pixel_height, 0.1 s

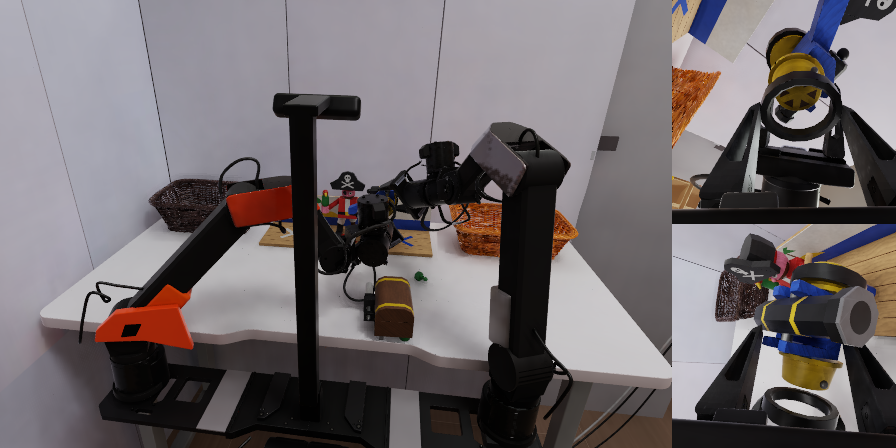R 128 354 948, -53 38 76, 59 81 1, 58. L 109 369 889, 19 1 98, -63 -76 13, 57. Camera 520, 0 41 91, 100 -1 0

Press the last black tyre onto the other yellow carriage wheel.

R389198166500500500459 L384212152500500500459
